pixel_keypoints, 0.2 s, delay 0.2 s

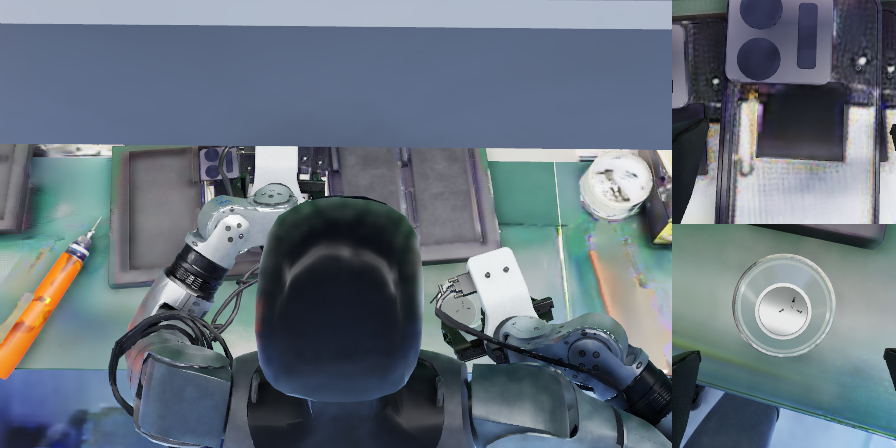R 170 105 961, -14 -12 98, 96 -26 10, 81. L -70 -55 1078, 1 -30 96, 100 3 0, 81. Camera 1044, 0 -34 -94

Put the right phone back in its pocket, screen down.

R683677500603654500689617500 L440476501488440501406436501
